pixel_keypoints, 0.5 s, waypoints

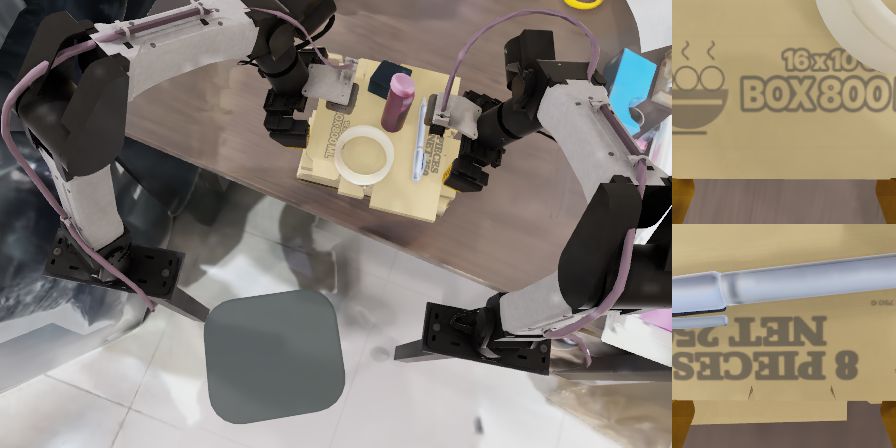R 192 -121 851, -43 19 89, 23 -93 30, 94. L -42 -182 850, 28 35 89, -22 93 -29, 94. Camera 867, 6 -28 -96

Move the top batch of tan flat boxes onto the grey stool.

R660353469595438462604341465 L452273462475393457496301461
